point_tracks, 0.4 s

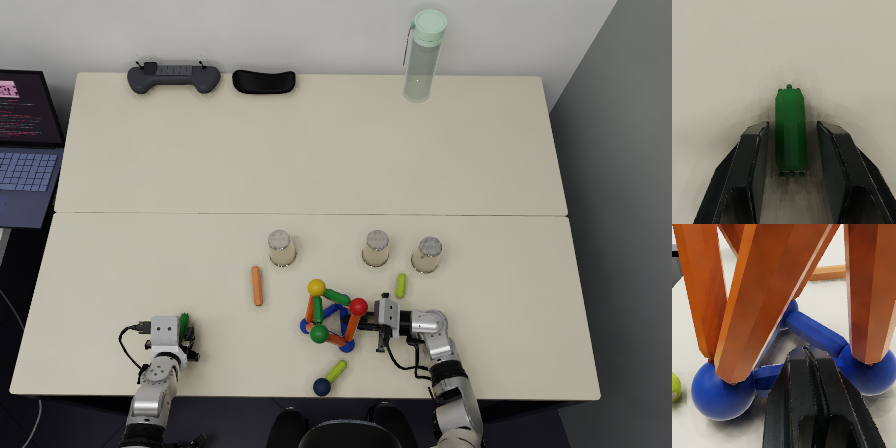R 21 188 1000, -98 -2 19, 9 -91 40, 0. L -304 207 1014, 0 -42 91, 100 1 0, 27. Camera 1020, -1 -42 -91
0: (408.5, 323.3, 0.977)
1: (346.4, 325.1, 0.996)
2: (347.2, 315.0, 1.004)
10: (164.7, 368.6, 0.905)
11: (195.0, 328.0, 1.014)
12: (171.3, 327.8, 1.014)

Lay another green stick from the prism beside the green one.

0: (409.1, 325.1, 0.980)
1: (347.2, 326.7, 0.999)
2: (348.1, 316.7, 1.008)
10: (163.1, 363.7, 0.859)
11: (199.1, 326.8, 0.971)
12: (175.1, 321.5, 0.970)
